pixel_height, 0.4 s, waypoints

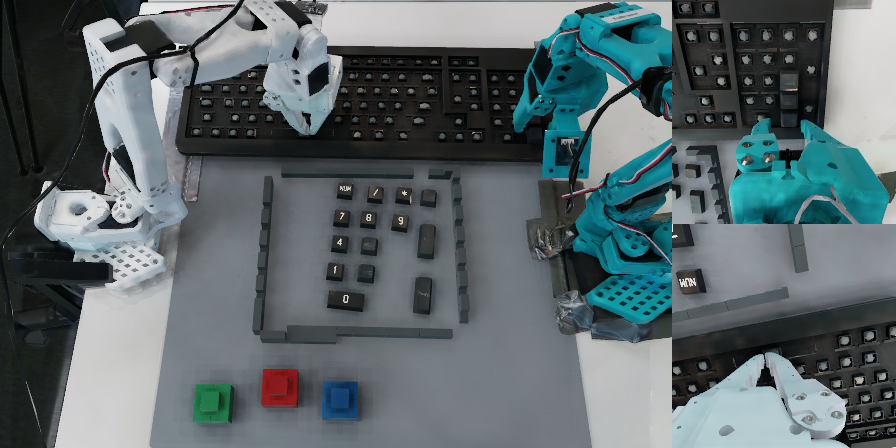R -52 557 381, 0 100 0, -97 0 23, 0. L 204 543 366, 2 100 3, 100 -1 -4, 27. Camera 582, -1 91 42, 100 1 0

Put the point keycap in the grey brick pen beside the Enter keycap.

R296126019 L529131029501500500486
